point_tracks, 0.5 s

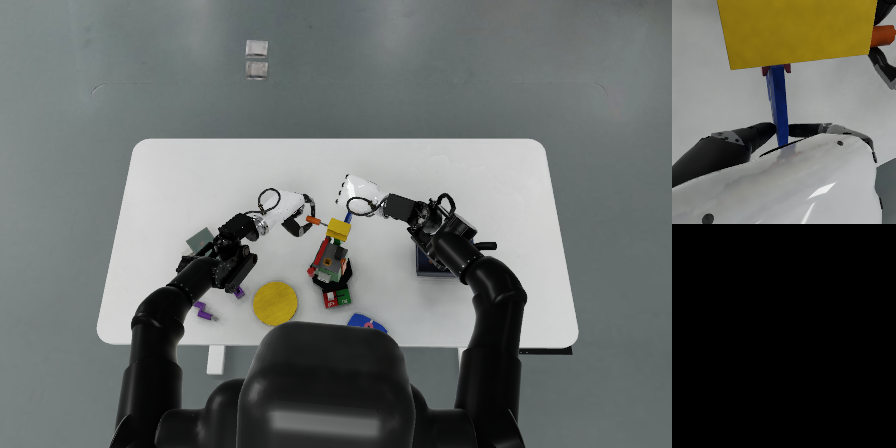R 38 -41 1226, -14 24 96, -88 -47 -1, 6, tips -20 120 199, -21 156 219, -32 110 174, -53 115 167, -72 125 156. L -59 -10 1230, 74 36 57, 30 -93 20, 13, tips 30 117 189, 33 168 199, 39 126 149, 60 131 142, 82 135 135. Camera 1221, -2 -40 -92
0: (360.2, 193.0, 1.111)
1: (355.7, 210.1, 1.226)
2: (346.4, 205.1, 1.226)
3: (-0.020, 0.120, 0.199)
4: (-0.021, 0.156, 0.219)
5: (-0.032, 0.110, 0.174)
6: (-0.053, 0.115, 0.167)
7: (-0.072, 0.125, 0.156)
10: (273.6, 201.4, 1.162)
11: (314.5, 213.8, 1.233)
12: (310.3, 226.1, 1.226)
13: (0.030, 0.117, 0.189)
14: (0.033, 0.168, 0.199)
15: (0.039, 0.126, 0.149)
16: (0.060, 0.131, 0.142)
17: (0.082, 0.135, 0.135)

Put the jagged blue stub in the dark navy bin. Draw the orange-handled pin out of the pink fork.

0: (365.9, 185.4, 1.111)
1: (360.6, 203.4, 1.226)
2: (353.6, 199.6, 1.226)
10: (273.4, 201.3, 1.162)
11: (313.4, 216.1, 1.232)
12: (310.9, 223.5, 1.228)
